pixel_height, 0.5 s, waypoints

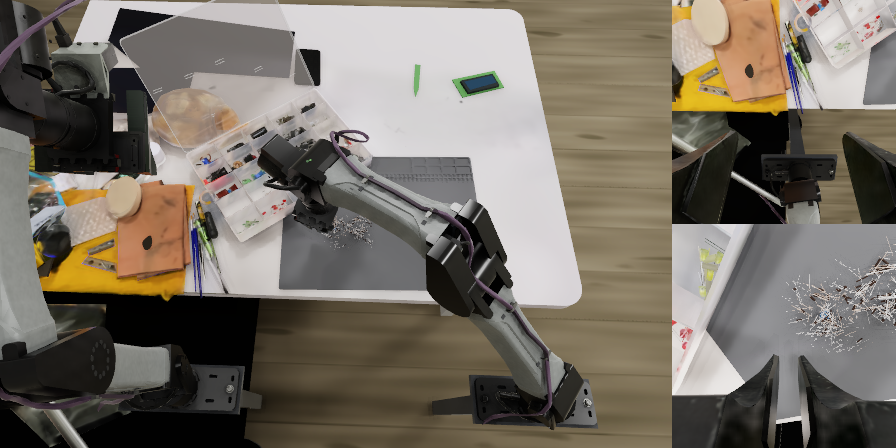R -40 766 352, 6 96 29, 91 6 -40, 15. L -304 500 320, 2 89 46, 100 -1 -3, 87. Camera 814, 0 91 42, 100 0 0

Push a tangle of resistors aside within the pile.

R321232037505530489500 L119165314
